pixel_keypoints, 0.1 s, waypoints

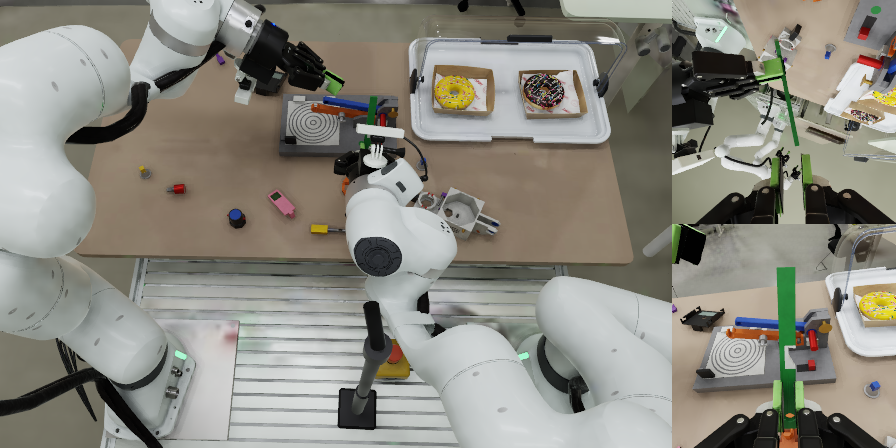R 61 -145 1051, 0 -56 83, 100 8 5, 13. L -3 -258 979, 85 41 34, 1 -66 75, 20. Camera 1051, 0 -42 -91

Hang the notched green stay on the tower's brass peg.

R528441508521389502532390501 L442242504501283502500298496
